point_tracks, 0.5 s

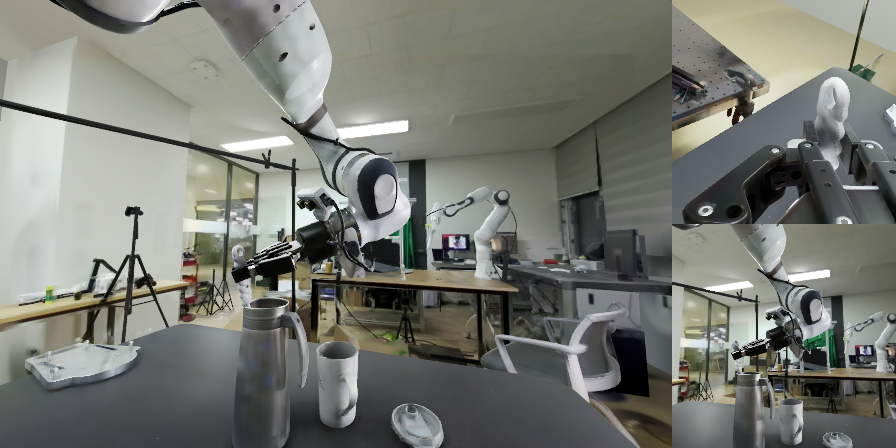R -164 83 404, -89 34 -32, -37 -9 93, 21. Camera 344, 1 -100 8
0: (305.4, 246.4, 0.443)
1: (240.8, 275.5, 0.385)
2: (241.0, 268.9, 0.423)

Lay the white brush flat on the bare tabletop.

0: (306.0, 225.4, 0.446)
1: (242.0, 249.8, 0.398)
2: (242.0, 247.6, 0.417)
